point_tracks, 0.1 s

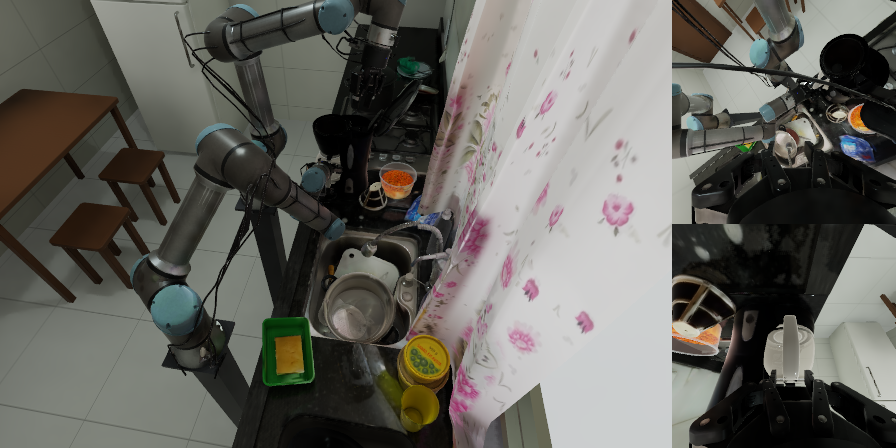R -34 -238 1504, 13 -32 94, -99 -11 10, 49. L 76 -355 1111, -24 81 54, 66 -27 70, 53. Camera 1150, 0 -66 -75
0: (322.8, 170.5, 1.391)
1: (336.0, 165.9, 1.500)
2: (319.3, 164.3, 1.507)
10: (373.3, 63.4, 1.046)
11: (368.8, 104.5, 1.137)
12: (353.8, 105.7, 1.086)

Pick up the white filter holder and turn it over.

0: (324.3, 173.4, 1.320)
1: (343.1, 171.4, 1.430)
2: (315.7, 168.6, 1.442)
10: (373.4, 63.4, 1.047)
11: (368.8, 104.6, 1.137)
12: (353.9, 105.7, 1.086)
